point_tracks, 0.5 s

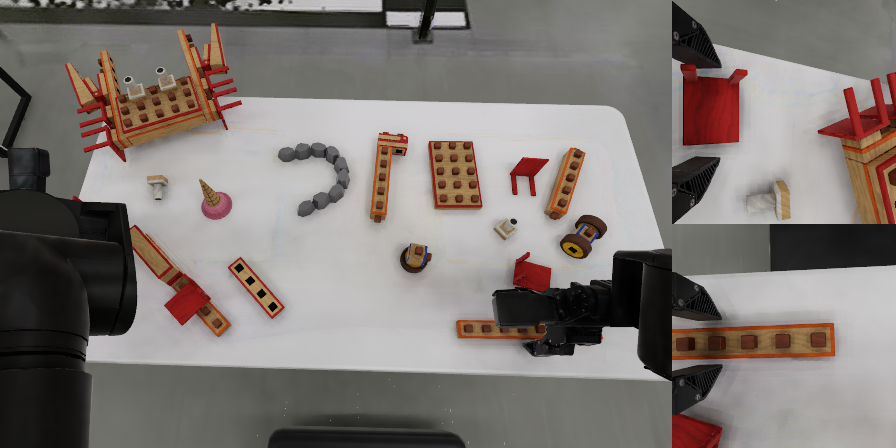R 345 189 704, 0 39 92, 1 -92 39, 45. L -468 -14 790, -3 -13 99, 100 -5 3, 85. Camera 740, 0 -39 -92
0: (564.7, 318.7, 0.593)
1: (532.4, 348.9, 0.691)
2: (525.8, 311.7, 0.716)
10: (63.9, 224.9, 0.672)
11: (129.4, 215.8, 0.792)
12: (76.3, 218.3, 0.789)

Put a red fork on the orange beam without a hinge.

0: (572.5, 315.4, 0.573)
1: (538.2, 347.0, 0.671)
2: (531.1, 308.4, 0.697)
10: (66.0, 223.9, 0.679)
11: (120.4, 215.7, 0.798)
12: (88.2, 217.5, 0.797)
